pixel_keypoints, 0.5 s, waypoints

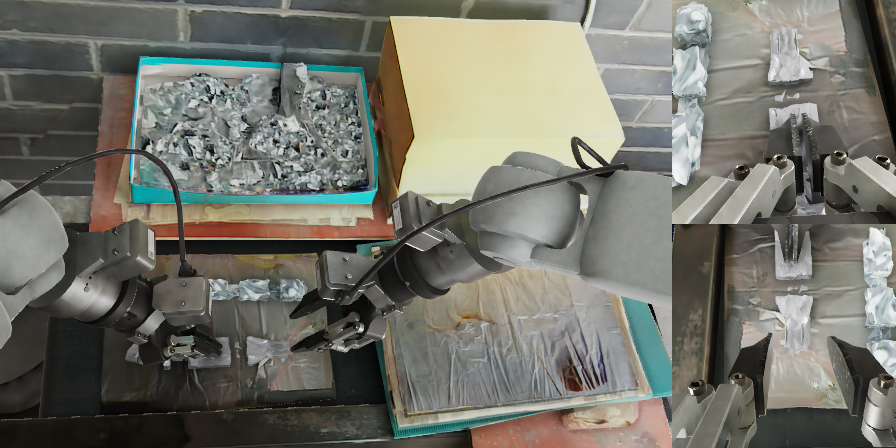R -41 117 884, -69 43 59, -10 -86 51, 39. L -135 139 893, 44 42 79, 10 86 -51, 4. Camera 866, 15 -51 -84

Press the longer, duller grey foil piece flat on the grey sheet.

R541596499465699498461619500 L312640514378710511378675514
